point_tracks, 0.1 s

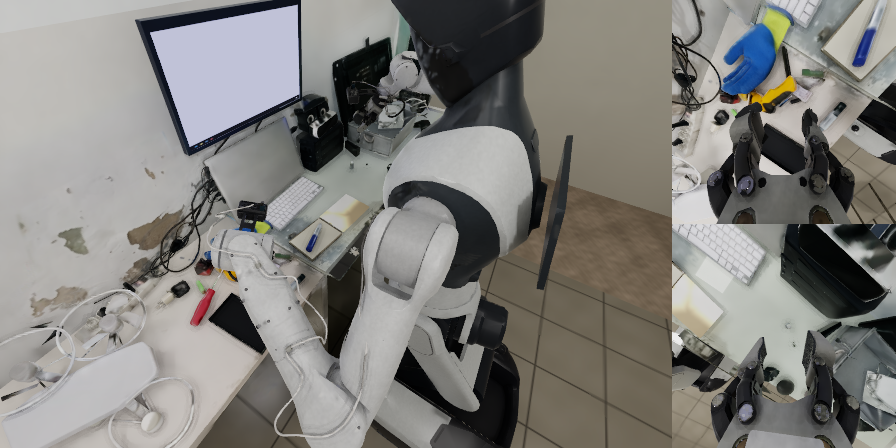R 88 -380 1066, -57 53 63, -9 -80 60, 52. L -222 77 750, -20 10 97, 97 14 19, 51. Camera 747, 1 -68 -74
0: (379.1, 101.3, 0.990)
1: (359.8, 131.9, 1.044)
2: (357.3, 121.1, 1.087)
10: (250.8, 252.5, 0.633)
11: (268.2, 253.8, 0.757)
12: (241.7, 250.7, 0.743)

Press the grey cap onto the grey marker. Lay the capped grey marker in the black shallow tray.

0: (376.1, 107.1, 1.015)
1: (360.6, 138.5, 1.071)
2: (356.8, 128.2, 1.113)
10: (258.6, 250.4, 0.645)
11: (276.6, 258.3, 0.764)
12: (251.6, 252.5, 0.757)
